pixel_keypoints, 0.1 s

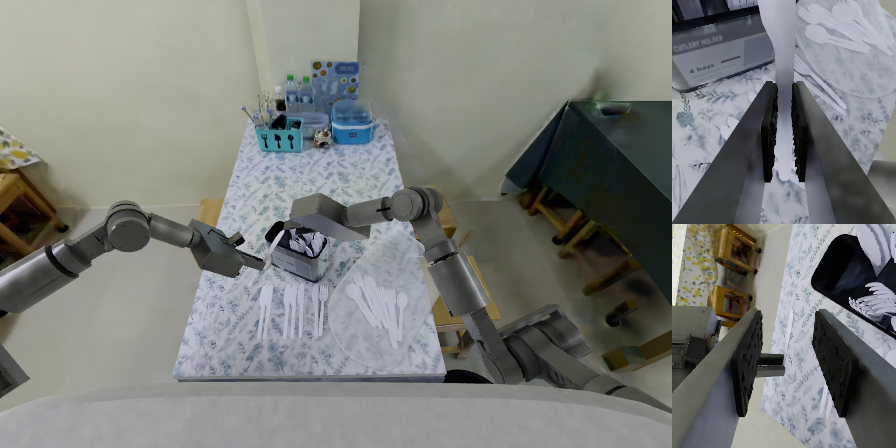R -103 9 783, -72 13 68, 68 33 66, 28. L -198 102 816, 63 37 69, 56 40 -73, 7. Base. Head 0 49. Camera 868, 0 -66 -76

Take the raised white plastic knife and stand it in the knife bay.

R494496506451500502467512507 L383532500426558498424552492 B500500499 E500499
